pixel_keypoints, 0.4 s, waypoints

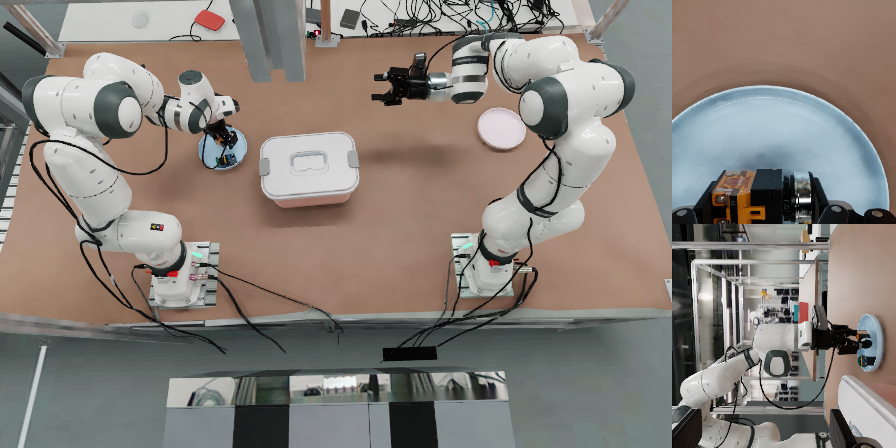R 116 -435 1171, -100 2 -1, 0 34 94, 89. L -429 -312 1410, 0 34 94, 92 38 -13, 65. Camera 1259, 0 -33 -94

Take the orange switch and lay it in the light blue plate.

R573297500538277496535315504 L382351509396381510386375506
